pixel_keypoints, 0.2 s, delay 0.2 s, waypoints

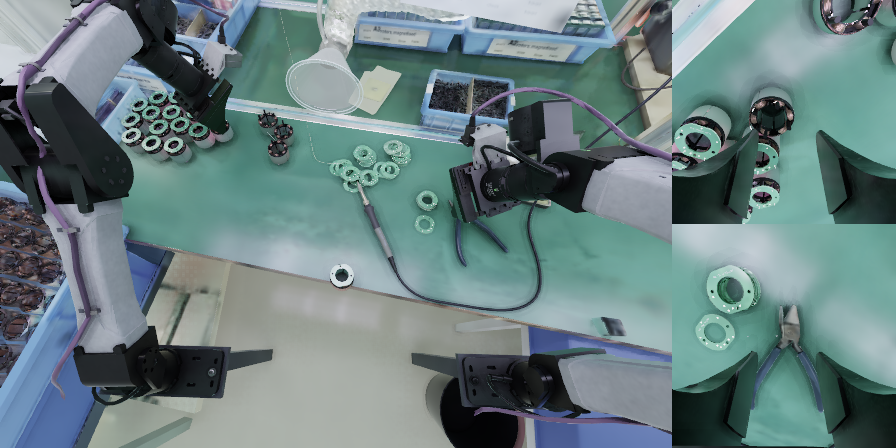R 268 -36 562, -15 -5 99, 94 -32 12, 56. L -277 -237 637, 34 16 93, 66 66 -36, 54. Camera 556, -2 -39 -92

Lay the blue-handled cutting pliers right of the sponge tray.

R667471545611477538640463533 L339308534391360535375336525
